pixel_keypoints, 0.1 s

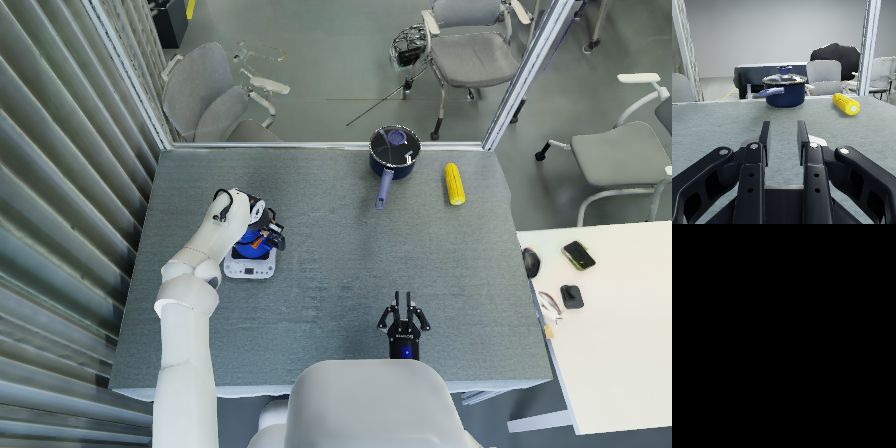R 174 190 1128, 4 -91 42, 100 5 3, 27. L -181 8 1142, 11 24 97, -87 -45 21, 20. Camera 1211, 1 -48 -88

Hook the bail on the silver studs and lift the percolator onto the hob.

R567678500558608500574609500 L421488502431502500437507504
